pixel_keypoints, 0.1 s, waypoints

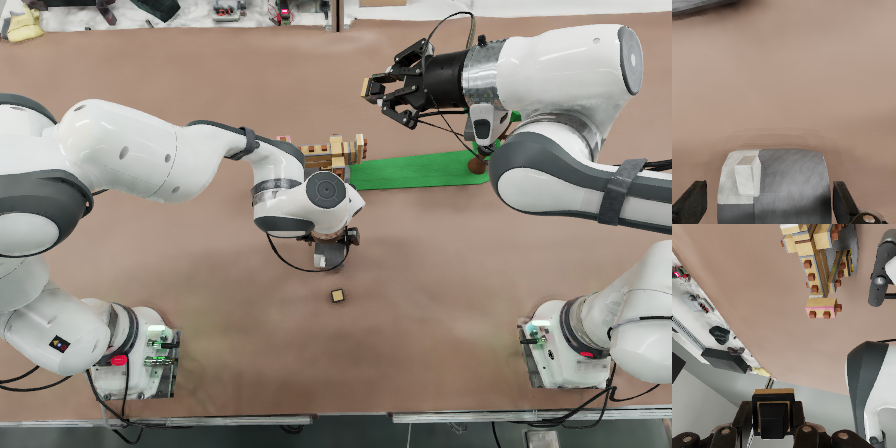R 69 -224 665, -69 -16 71, -23 97 0, 30. L -17 52 1019, 2 34 94, 100 6 -4, 86. Camera 1032, -1 -35 -94

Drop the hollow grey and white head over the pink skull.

R603291500542292500540310500 L494509515515534514475530513
